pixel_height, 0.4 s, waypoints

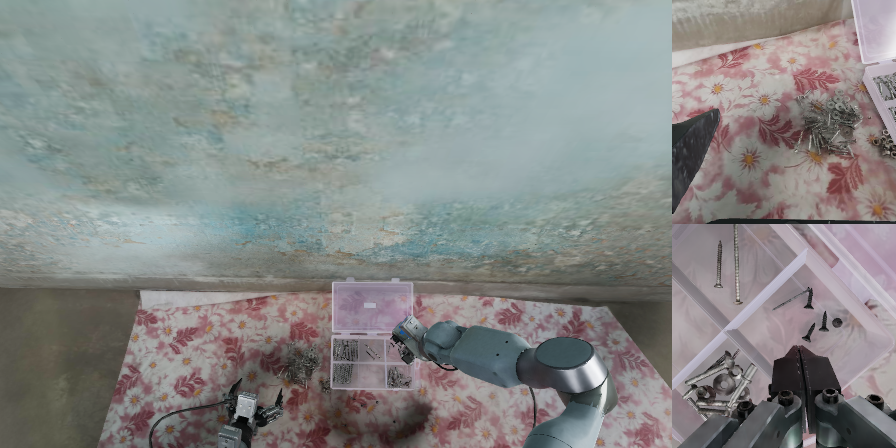R 208 1424 373, -21 96 17, 65 1 76, 2. L -169 1242 247, 18 56 81, 98 0 -22, 101. Camera 1469, 1 87 49, 100 -1 0

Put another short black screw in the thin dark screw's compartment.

R403353020500500499498
